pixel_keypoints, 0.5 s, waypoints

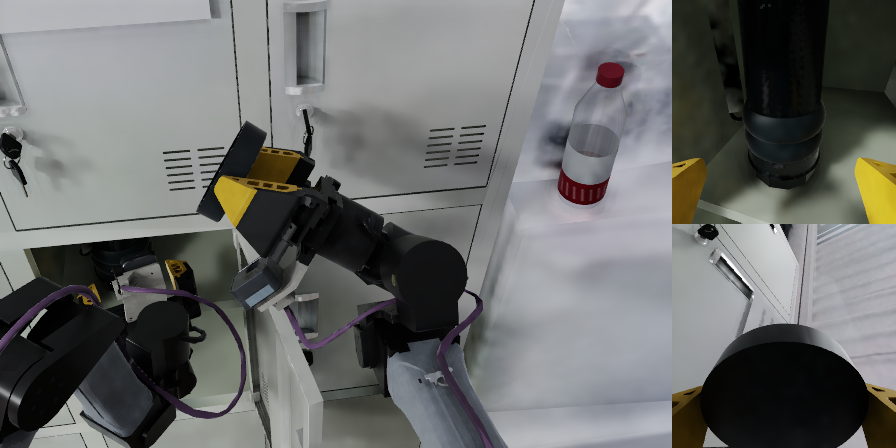R -86 -42 650, -87 -46 -18, 2 33 -94, 86. L -274 75 1020, -43 -63 64, 90 -30 31, 93. Camera 1112, 3 -67 -74

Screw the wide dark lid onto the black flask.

R520522500404414472397444532 L308612552326504547244543548
